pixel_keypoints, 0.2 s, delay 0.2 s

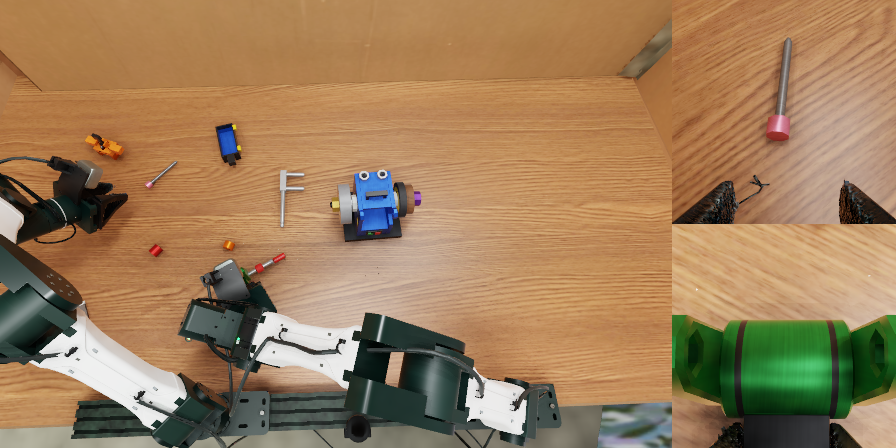R -188 141 767, -26 -20 94, 87 -48 14, 26. L -457 -63 786, 45 -38 81, 83 52 -21, 37. Camera 785, 1 -37 -93

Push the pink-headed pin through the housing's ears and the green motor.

R410643500403608502412601498 L227489540293465529278445527
